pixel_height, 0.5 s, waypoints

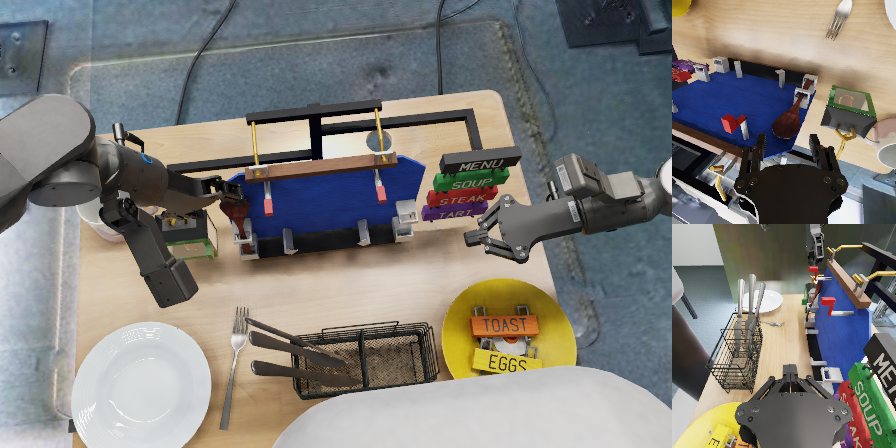R 177 695 247, -94 32 -14, -15 -1 99, 0. L -159 681 290, 34 92 21, -91 38 -17, 57. Camera 912, 0 93 36, 100 0 0

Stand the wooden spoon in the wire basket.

R469239217500500500500 L235211188504502500501
